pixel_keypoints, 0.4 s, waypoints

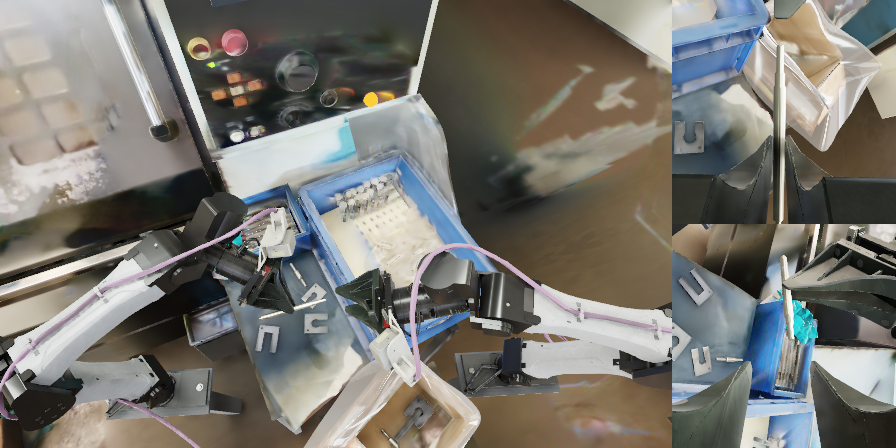R 19 135 672, -93 26 27, -36 -79 -50, 44. L -83 144 697, 86 45 22, -7 55 -83, 9. Camera 1068, 0 -46 -89

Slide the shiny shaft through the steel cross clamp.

R557589527499627523486593528 L393578500453625505455613495
